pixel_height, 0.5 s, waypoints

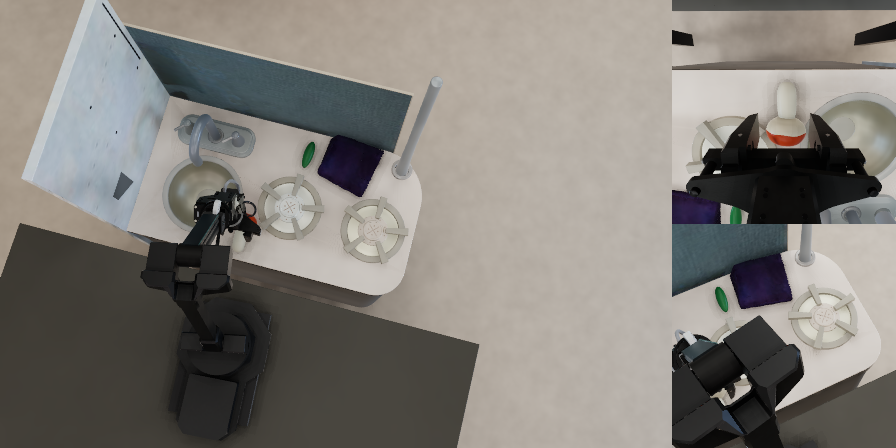R -176 1200 202, -3 99 -12, -97 0 26, 45. Camera 1296, 1 98 18, 100 -1 0

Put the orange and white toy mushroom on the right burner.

R241233049501503500501
